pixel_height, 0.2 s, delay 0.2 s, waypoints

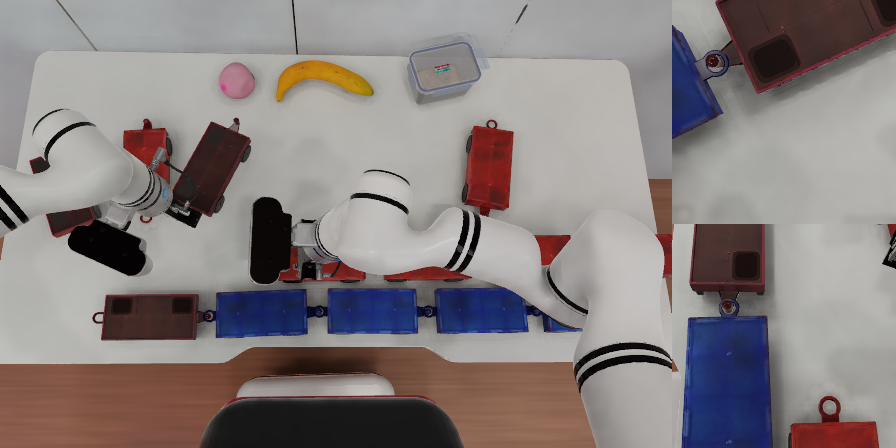R -32 744 149, -26 96 8, 0 -8 100, 34. L -222 765 213, 4 100 8, -91 1 40, 18. Camera 858, 3 97 26, 100 -3 0

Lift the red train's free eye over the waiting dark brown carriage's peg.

R301254114500500500501 L151231108500541501482
